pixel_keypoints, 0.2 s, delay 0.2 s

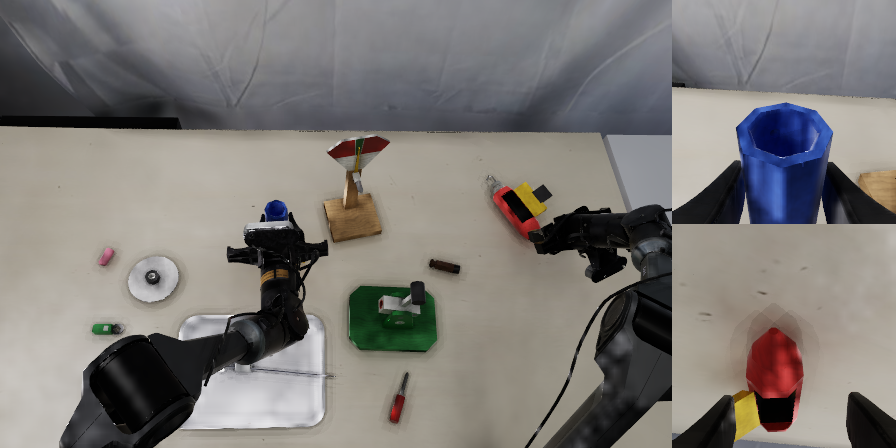R 405 12 984, -30 1 95, -88 39 -28, 58. L -102 -4 895, -10 -69 71, 100 -6 8, 39. Camera 926, 4 -48 -88

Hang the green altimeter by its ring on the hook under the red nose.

R760506500728493501695518501 L443575500448496498436497502
